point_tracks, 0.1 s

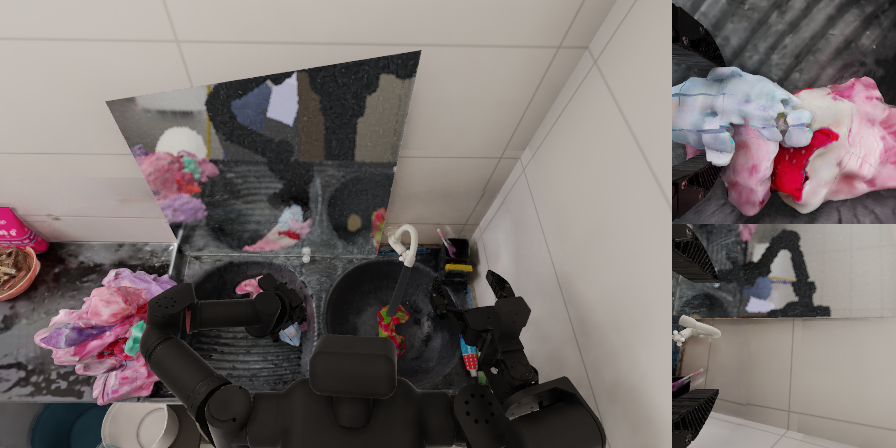R 260 103 865, -13 -66 74, 99 -11 8, 105. L -161 352 1371, -10 58 81, 75 -49 44, 84. Camera 1264, 2 -53 -85
0: (482.6, 320.5, 0.776)
1: (430.9, 276.5, 0.860)
2: (488.6, 269.3, 0.870)
10: (287.7, 315.7, 1.274)
11: (299.8, 320.7, 1.394)
12: (274.7, 339.6, 1.348)

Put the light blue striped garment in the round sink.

10: (287.6, 316.1, 1.274)
11: (294.6, 325.1, 1.384)
12: (279.7, 336.2, 1.357)
